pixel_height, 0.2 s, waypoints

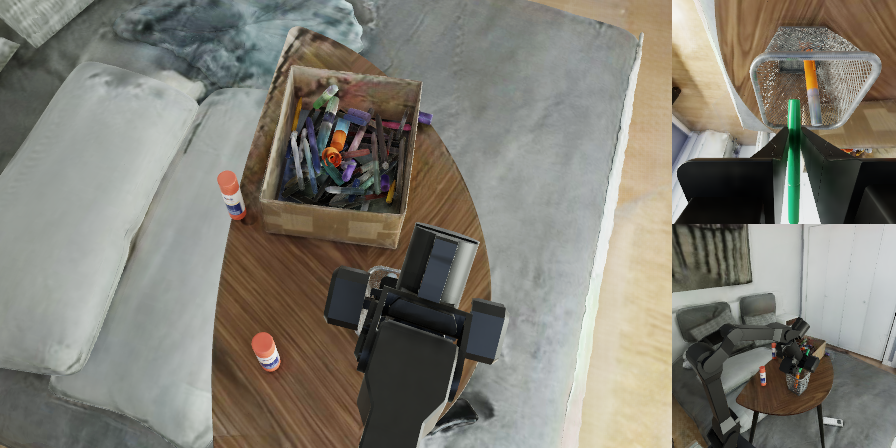R 97 665 221, 15 85 50, -97 2 26, 8. Camera 811, 0 90 43, 100 0 0

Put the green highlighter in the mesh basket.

R411310090506500498492
